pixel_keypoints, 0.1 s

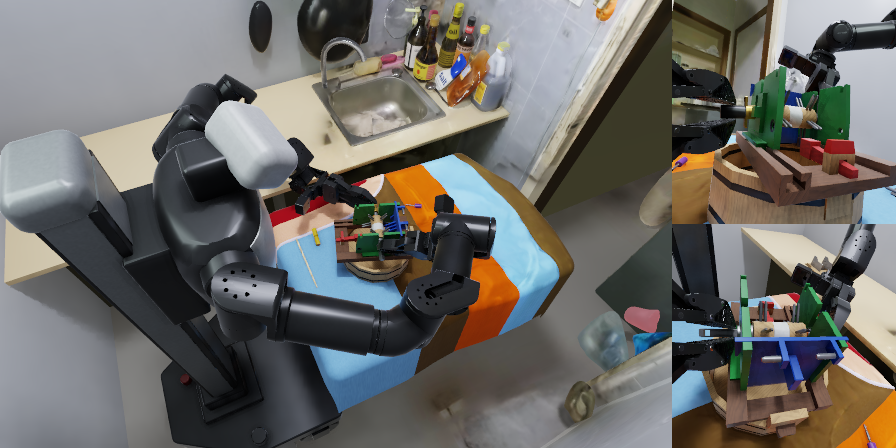R 130 70 1172, -63 10 77, 75 34 57, 11. L 113 -62 1273, 88 36 -32, 1 65 76, 18. Camera 1146, 0 -57 -82

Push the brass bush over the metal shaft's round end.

R579533500543535503548538497 L502450497536473494537467504
